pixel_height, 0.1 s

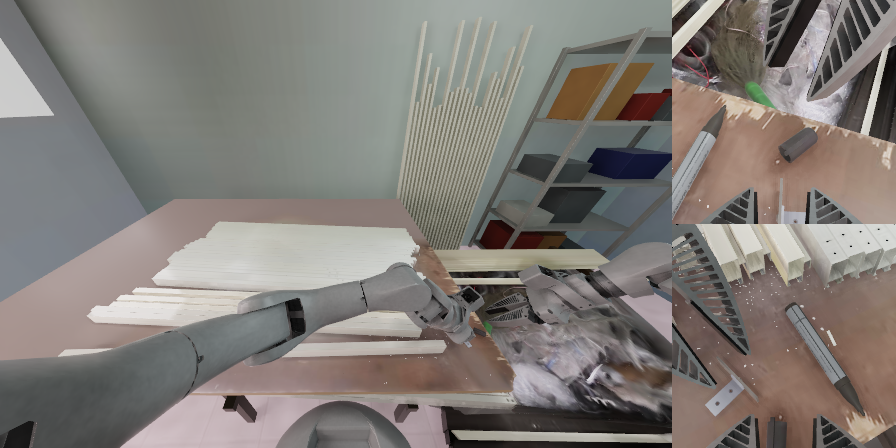R 485 558 337, -44 87 23, 46 0 89, 31. L 402 596 321, 64 73 23, 34 -1 -94, 28. Base. Camera 652, 0 54 84, 100 0 0

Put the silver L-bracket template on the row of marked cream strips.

R493317094500500500501 L464329050500503500502 B500500500
